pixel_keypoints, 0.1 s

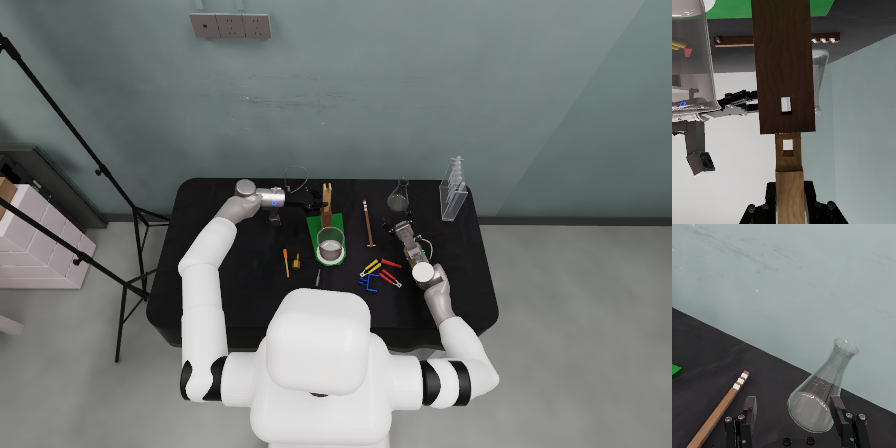R 210 -30 1350, -29 -75 59, 90 -42 -10, 70. L -43 -79 1282, 94 2 34, -16 -85 50, 24. Camera 1243, 2 -52 -85

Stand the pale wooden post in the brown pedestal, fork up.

R572527500548495500569481500 L453465503487459500488472504
